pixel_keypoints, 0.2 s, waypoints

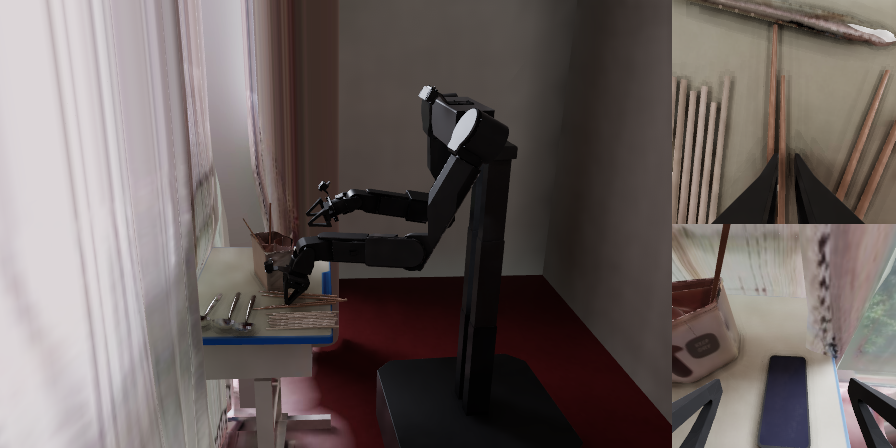R -90 -20 2141, -92 40 4, -11 -35 93, 99. L -144 229 1831, -34 90 26, -18 -33 93, 12. Camera 861, 0 -94 -34

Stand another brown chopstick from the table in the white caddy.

R506470499476498502473483497 L465564502452612503454621499
